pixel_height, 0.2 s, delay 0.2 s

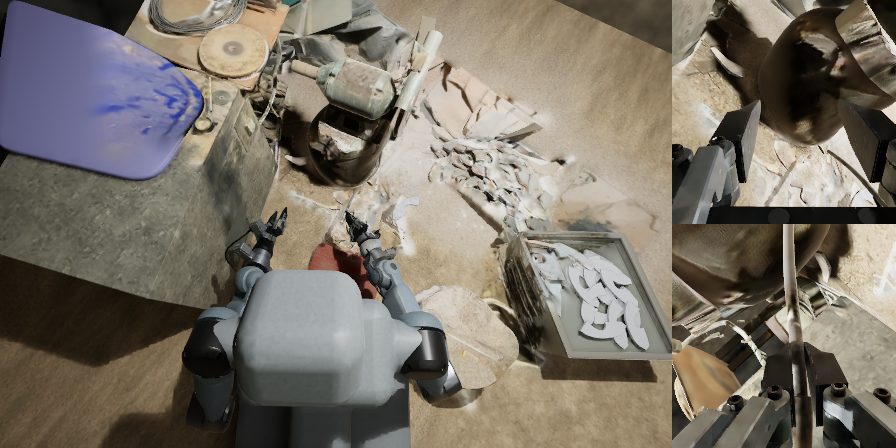R 30 1202 414, -46 27 85, -42 78 -47, 9. L -211 1105 391, 22 37 90, 78 -62 7, 50. Camera 1421, -1 96 30, 100 1 0

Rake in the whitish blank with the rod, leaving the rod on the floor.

R333213219505488492491 L284212302492494479489
